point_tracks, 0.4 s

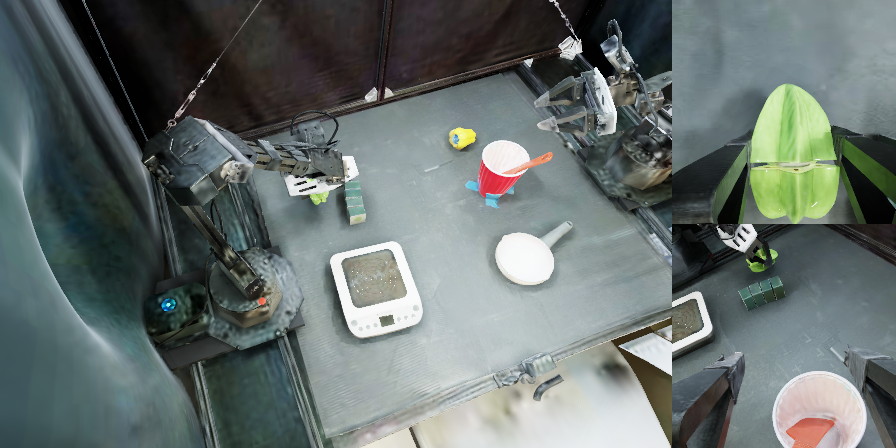R 391 -209 866, -94 11 32, 14 -74 66, 59. L -47 -83 1029, -19 6 98, 93 -31 20, 39. Camera 886, 0 -52 -86
0: (613.9, 101.2, 0.828)
1: (545.5, 126.1, 0.840)
2: (538.8, 102.0, 0.892)
10: (324.2, 178.6, 0.912)
11: (327.5, 183.2, 1.035)
12: (303.0, 190.8, 1.024)

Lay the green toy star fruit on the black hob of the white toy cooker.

0: (614.0, 101.3, 0.828)
1: (545.6, 126.1, 0.840)
2: (538.9, 102.0, 0.892)
10: (325.4, 163.1, 0.871)
11: (320.9, 171.7, 0.991)
12: (312.3, 174.4, 0.987)
